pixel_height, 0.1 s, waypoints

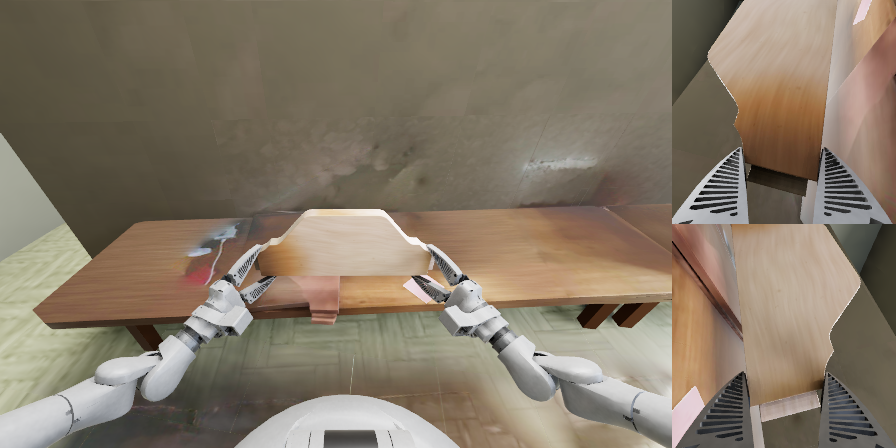R 243 535 551, -48 -8 87, 23 -97 3, 98. L -201 536 552, 48 -8 87, 23 97 -4, 99. Base. Camera 675, 0 59 81, 100 0 0

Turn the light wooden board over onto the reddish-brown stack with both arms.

R423263140500500500490 L265263139501501499489 B495519507
